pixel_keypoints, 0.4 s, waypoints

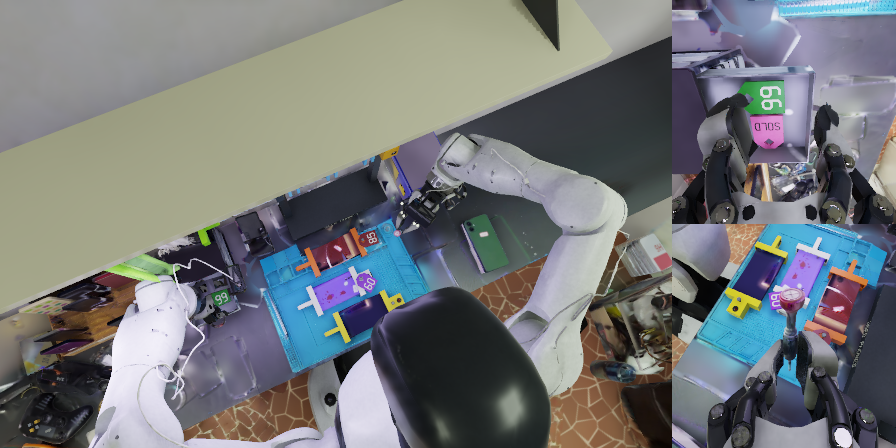R 176 14 1064, -55 75 38, -76 -64 16, 12. L -303 201 1031, 21 16 96, 39 89 -24, 56. Camera 1228, 0 -27 -96

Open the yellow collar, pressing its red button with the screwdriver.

R605525525568566504564555503 L408643534438658527427614528
